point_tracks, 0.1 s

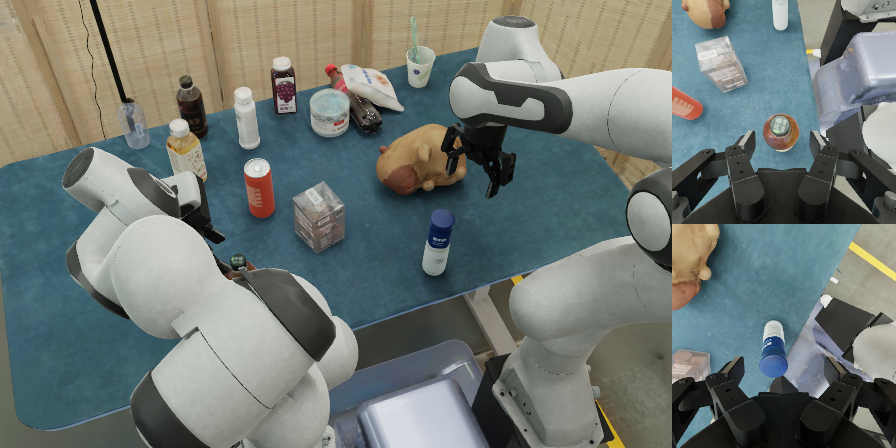R 257 -79 1356, -9 75 66, 72 50 -48, 85. L -208 51 1272, 50 41 77, 26 77 -58, 60. Camera 1277, 0 -61 -80
0: (484.7, 129.8, 1.277)
1: (448.8, 169.5, 1.381)
2: (493.3, 195.8, 1.330)
10: (174.7, 225.6, 1.180)
11: (223.5, 270.8, 1.249)
12: (216.2, 235.2, 1.295)

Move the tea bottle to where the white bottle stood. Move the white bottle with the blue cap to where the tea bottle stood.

0: (473.0, 136.8, 1.300)
1: (433.9, 180.5, 1.390)
2: (482.6, 202.0, 1.350)
10: (176.9, 225.0, 1.190)
11: (226.1, 269.9, 1.257)
12: (219.2, 234.6, 1.304)
